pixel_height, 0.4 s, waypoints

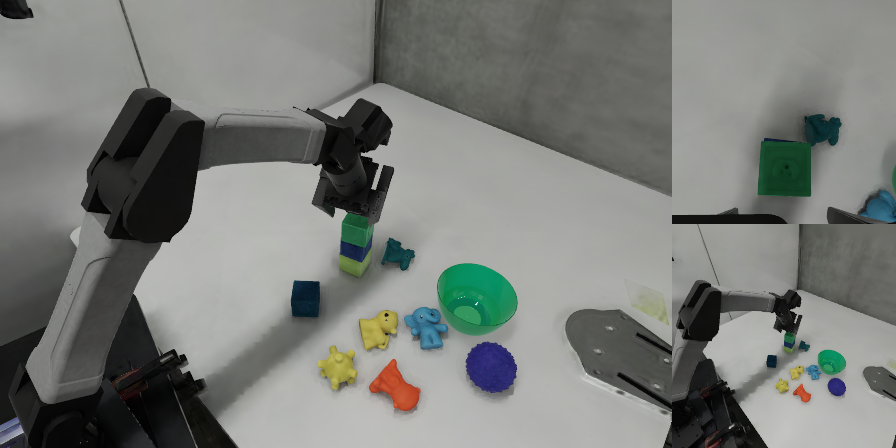R 31 524 572, 20 83 53, 93 0 -36, 74. Camera 718, 0 69 73, 100 0 0

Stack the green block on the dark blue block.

R354218189499503500500
